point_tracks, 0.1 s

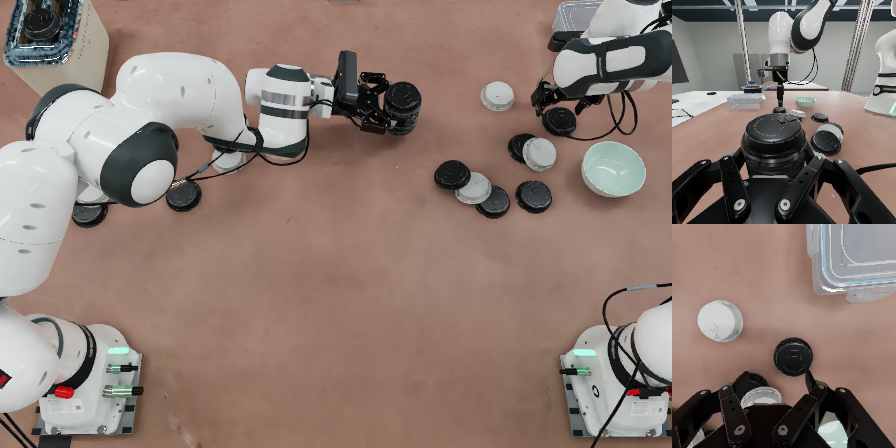R 521 -262 1144, 3 37 93, 100 -2 -3, 88. L 155 -268 1101, 98 7 20, 1 93 -36, 84. Camera 1034, -1 -36 -93
0: (578.5, 80.7, 1.032)
1: (533.3, 113.8, 1.146)
2: (579.8, 112.7, 1.142)
10: (353.2, 100.1, 1.077)
11: (405.8, 126.0, 1.083)
12: (402.9, 87.4, 1.120)

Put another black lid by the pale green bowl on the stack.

0: (582.1, 80.8, 1.048)
1: (536.2, 113.3, 1.160)
2: (581.7, 112.5, 1.159)
10: (353.2, 100.1, 1.078)
11: (405.6, 123.8, 1.085)
12: (403.1, 89.3, 1.119)
